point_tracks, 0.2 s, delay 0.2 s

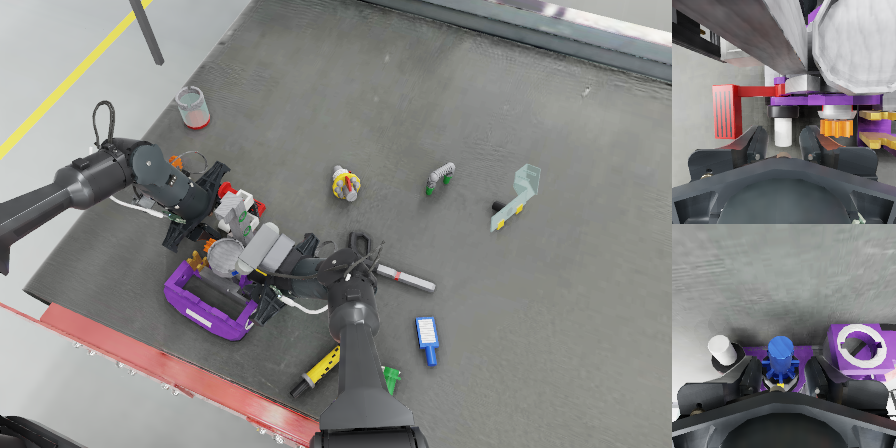R -121 87 783, -62 7 78, -49 74 -46, 37. L -203 -1 841, 35 39 85, -50 85 -18, 30. Camera 760, 0 -49 -87
0: (304.0, 278.3, 0.690)
1: (271.8, 263.3, 0.796)
2: (252.4, 290.8, 0.770)
10: (177.9, 192.9, 0.739)
11: (213.2, 235.3, 0.837)
12: (228.7, 211.3, 0.846)

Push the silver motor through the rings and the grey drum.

0: (320.4, 280.4, 0.669)
1: (286.6, 265.1, 0.777)
2: (267.1, 293.1, 0.752)
10: (166.0, 183.9, 0.720)
11: (203.8, 227.9, 0.818)
12: (219.6, 202.5, 0.827)
